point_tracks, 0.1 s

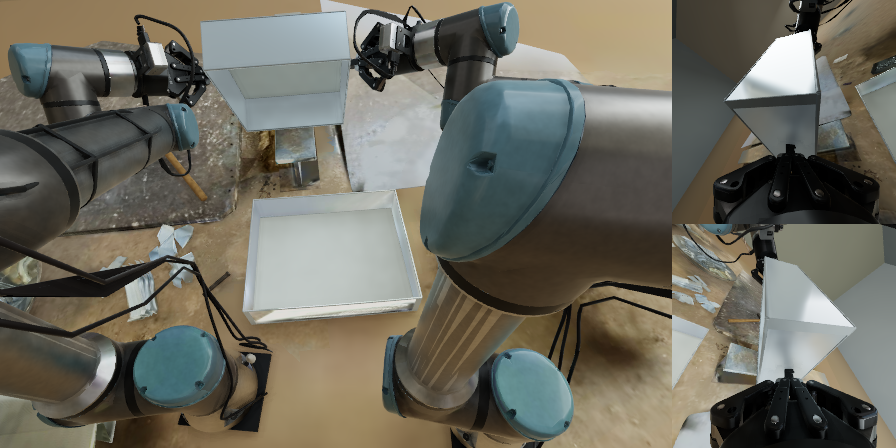R 35 -342 740, -71 -15 69, 6 -99 -16, 0. L -262 -312 735, 62 -28 73, 23 96 16, 0. Camera 766, -3 -58 -81
0: (399.2, 53.5, 0.657)
1: (352.2, 69.2, 0.741)
2: (352.7, 59.3, 0.738)
10: (156.4, 75.0, 0.647)
11: (214.3, 82.1, 0.736)
12: (211.6, 72.4, 0.733)

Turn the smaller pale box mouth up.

0: (401.0, 29.1, 0.613)
1: (351.0, 55.1, 0.698)
2: (351.5, 45.1, 0.698)
10: (142.7, 49.6, 0.598)
11: (207.6, 67.1, 0.689)
12: (205.1, 57.0, 0.688)
